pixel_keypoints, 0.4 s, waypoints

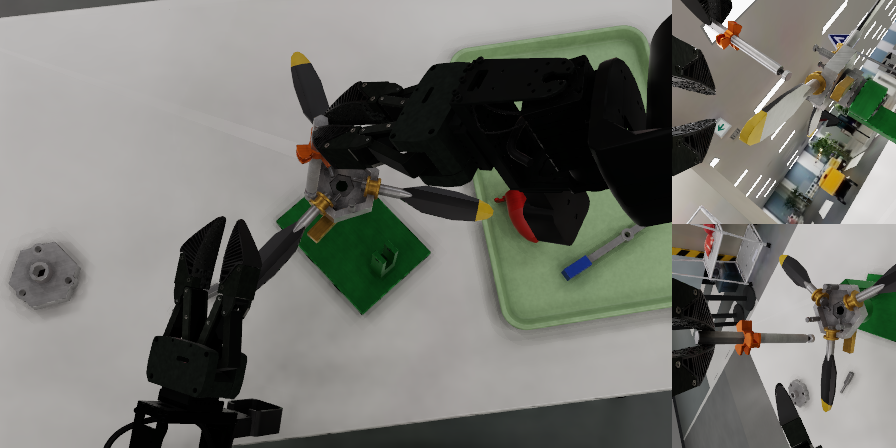R -10 -87 788, -69 -8 72, -47 80 -37, 13. L -107 3 886, 21 -98 8, -80 -12 59, 24. Camera 1082, 0 -29 -96

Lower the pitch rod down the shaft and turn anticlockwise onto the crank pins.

R604363499515332502504358511 L394640491390459500423457492
